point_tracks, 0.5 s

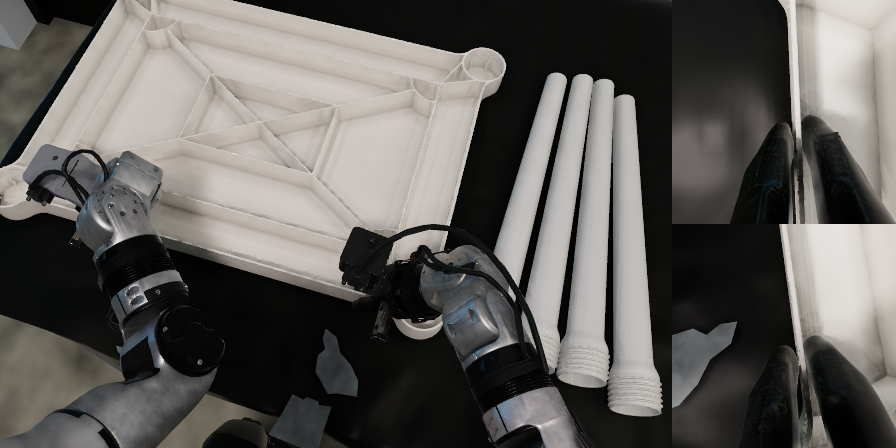R 31 84 707, -53 19 83, 28 -88 38, 4. L -286 -4 748, -50 21 84, 29 -87 39, 3. Camera 714, 0 -42 -91
0: (433.0, 286.6, 0.608)
1: (360.3, 307.4, 0.702)
2: (365.7, 288.1, 0.711)
10: (118.2, 196.0, 0.647)
11: (102.2, 212.5, 0.752)
12: (93.6, 229.4, 0.743)

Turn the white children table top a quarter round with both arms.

0: (376.6, 330.4, 0.583)
1: (304.8, 322.8, 0.679)
2: (313.6, 306.8, 0.685)
10: (80.9, 176.0, 0.644)
11: (71.8, 181.6, 0.751)
12: (61.7, 195.0, 0.744)
